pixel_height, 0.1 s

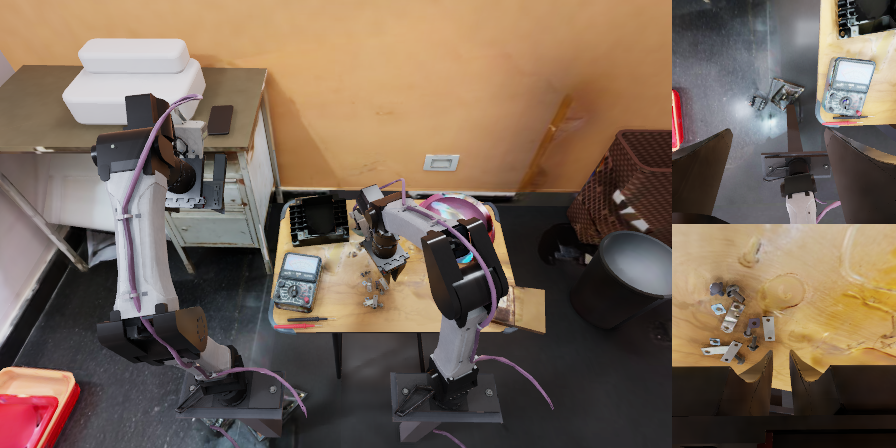R 106 869 437, 1 100 3, 89 -2 46, 15. L -284 593 457, 2 88 48, 100 1 -5, 87. Camera 905, -2 82 57, 100 3 0

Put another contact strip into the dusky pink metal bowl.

R387277039500500503499 L199206312
